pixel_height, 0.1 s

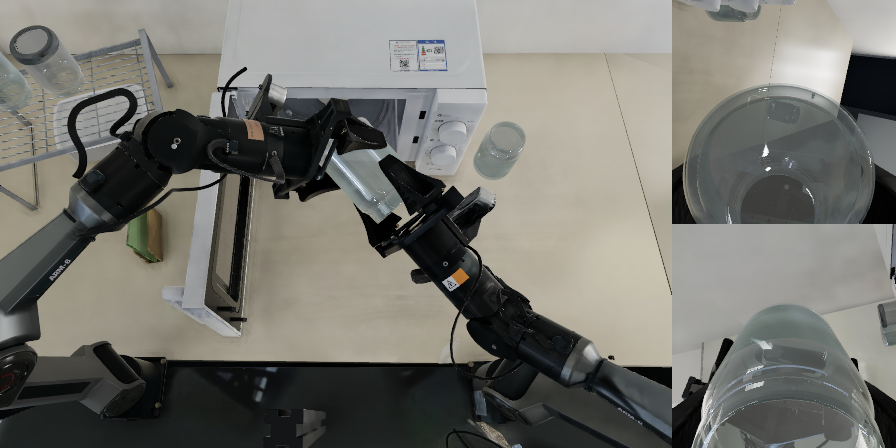R 39 503 258, -66 -25 71, -39 92 -4, 74. L 18 495 287, 84 51 18, 48 -86 16, 75. Camera 866, -2 93 38, 100 2 0

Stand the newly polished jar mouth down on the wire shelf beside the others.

R376183363500500500465 L358159371500500500459
